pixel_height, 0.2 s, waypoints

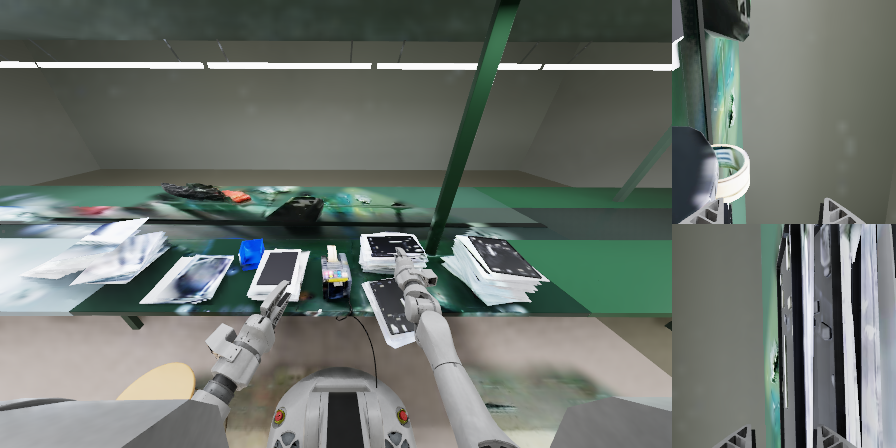R 278 539 675, 9 17 98, -2 98 -17, 28. L -153 468 401, 29 0 96, 1 -100 0, 44. Base. Camera 672, 0 50 87, 100 0 0

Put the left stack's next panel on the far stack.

R401254140500490501502 L285291204500500500501 B500500500
